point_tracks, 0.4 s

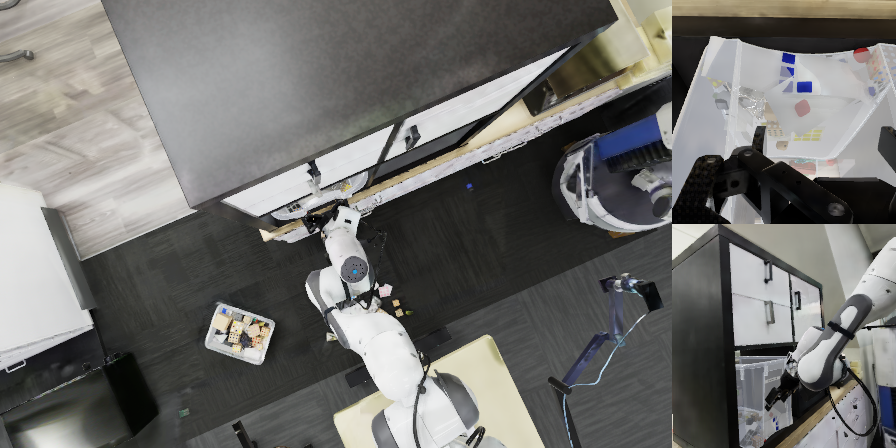R -44 -61 1230, -26 -51 82, -91 41 -3, 88. Camera 1383, 0 -7 -100
0: (331.3, 224.0, 1.131)
1: (337.5, 197.6, 1.231)
2: (306.3, 211.8, 1.228)

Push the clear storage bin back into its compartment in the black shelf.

0: (337.7, 238.0, 1.111)
1: (343.4, 210.0, 1.211)
2: (311.7, 224.5, 1.208)
